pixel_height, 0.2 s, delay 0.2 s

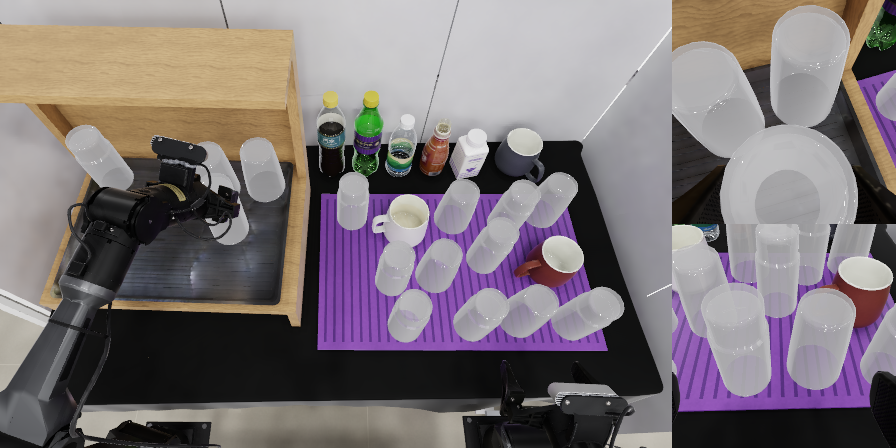R 307 673 101, 2 49 87, 100 1 -3, 101. L -203 598 371, 20 77 61, 95 0 -30, 60. Camera 865, -1 89 46, 100 1 0

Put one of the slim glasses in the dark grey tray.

R543372192 L169183277505477500459
